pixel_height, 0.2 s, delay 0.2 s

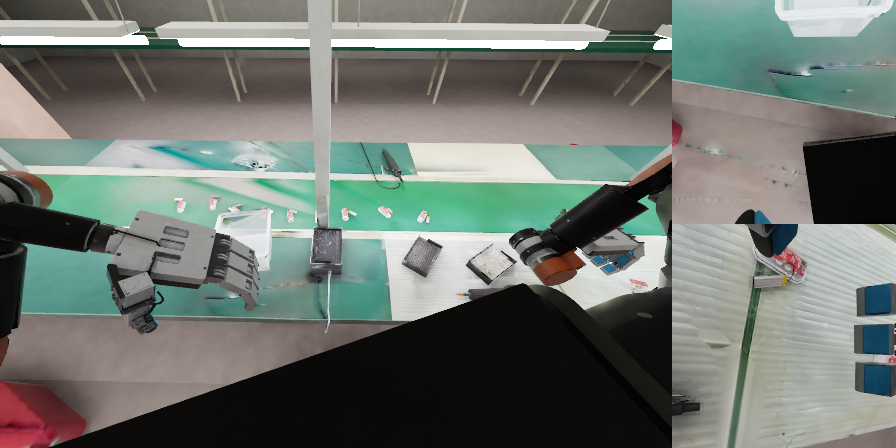R 755 617 408, 6 100 -7, -88 9 47, 65, tips -100 -54 143, -116 -136 144, -88 -150 140, -62 -169 138. L -284 427 161, -50 86 -9, 65 44 62, 135, tips -104 39 146, -152 197 132, -122 214 131, -90 226 131. Base. Head -17 49. Camera 696, 0 76 65, 100 0 0

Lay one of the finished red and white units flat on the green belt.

R570252079500500500502m500500500 L184306269500500500501t500501500i500500500m500500500r500500500 B518492500 E500499
